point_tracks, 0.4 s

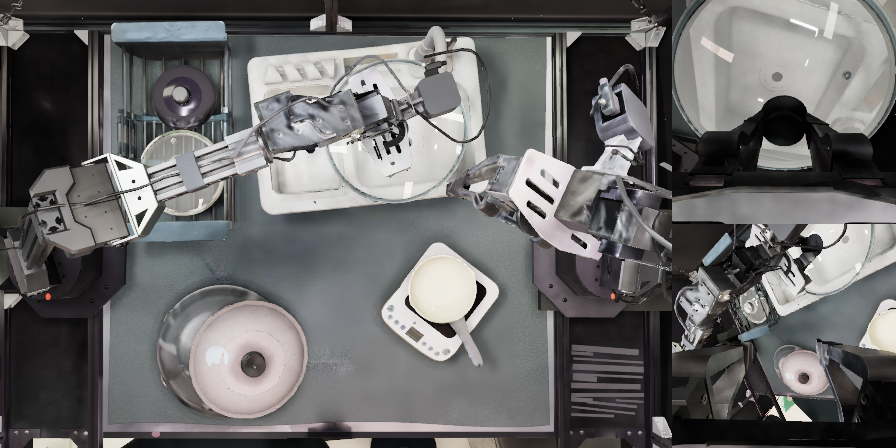R 142 -25 533, -50 -21 84, 75 38 54, 54. L 90 -149 791, 34 -11 94, -35 -94 2, 32. Camera 959, 1 -2 -100
0: (577.2, 223.9, 0.432)
1: (450.9, 184.6, 0.513)
2: (495.0, 213.6, 0.553)
10: (374.0, 120.8, 0.679)
11: (388.9, 111.4, 0.792)
12: (400.7, 142.9, 0.791)

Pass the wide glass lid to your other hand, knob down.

0: (577.4, 223.9, 0.432)
1: (450.8, 184.3, 0.513)
2: (495.3, 213.7, 0.553)
10: (364.8, 132.0, 0.674)
11: (384.3, 132.5, 0.787)
12: (389.0, 144.7, 0.786)
